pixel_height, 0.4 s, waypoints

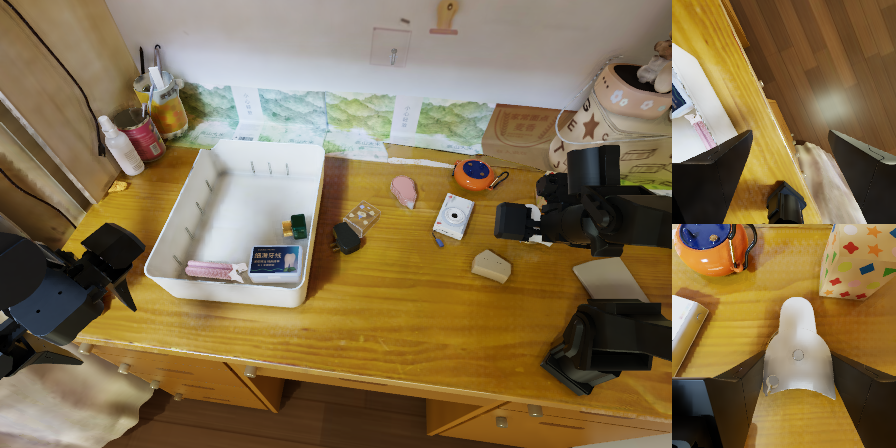R 372 535 381, 8 84 54, 99 0 -15, 50. L -275 403 142, 22 97 -14, -53 0 -85, 70. Camera 566, 0 81 59, 100 0 0

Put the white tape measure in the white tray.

R540207097500500500459 L101330164500500500501
